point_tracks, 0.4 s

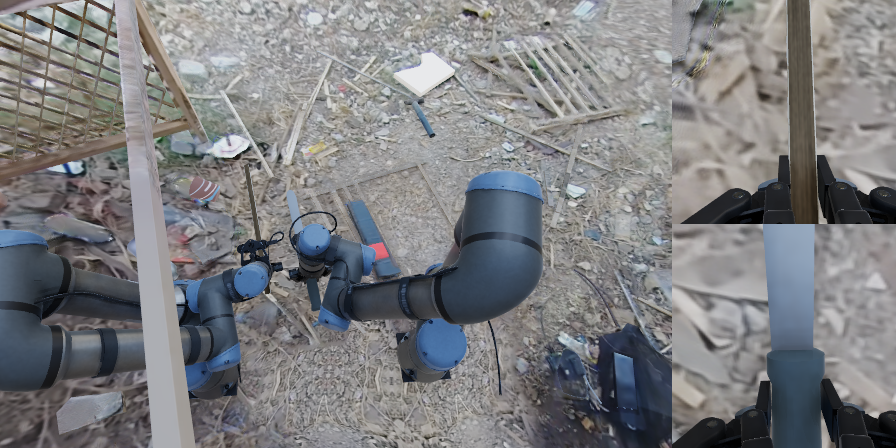R -80 176 1106, -9 46 88, 97 -17 19, 35. L -236 144 1127, -11 2 99, 97 -21 11, 19. Camera 1092, -1 -48 -88
0: (312.1, 265.9, 1.000)
1: (302.4, 280.8, 1.101)
2: (319.4, 277.3, 1.112)
10: (259.7, 272.6, 1.007)
11: (269.6, 266.9, 1.129)
12: (257.7, 269.6, 1.124)

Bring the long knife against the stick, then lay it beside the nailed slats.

0: (311.5, 265.9, 1.006)
1: (307.5, 280.2, 1.109)
2: (313.6, 278.9, 1.113)
10: (259.6, 272.4, 1.011)
11: (266.8, 268.0, 1.132)
12: (260.7, 269.4, 1.129)
